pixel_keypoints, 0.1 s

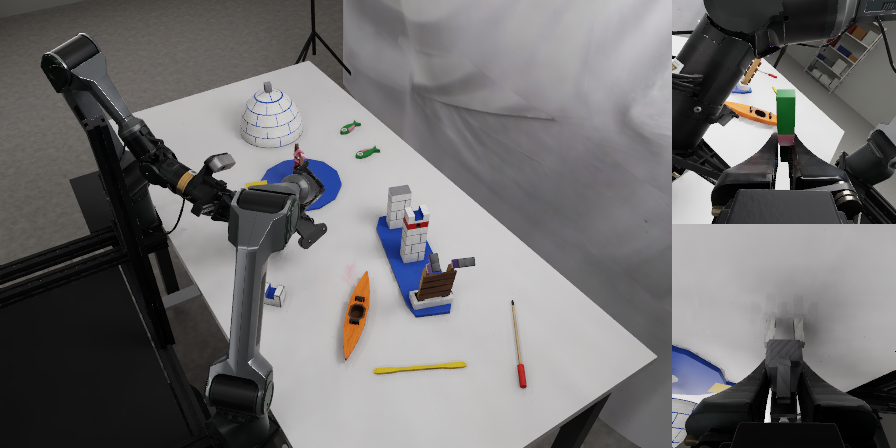R -144 18 1379, -38 41 83, -64 53 -56, 24. L -178 -8 1205, 84 51 -18, -31 19 -93, 10. Camera 1009, 0 -73 -69

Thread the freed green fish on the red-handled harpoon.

R454484508443512506433524510 L362448500408495504413493496
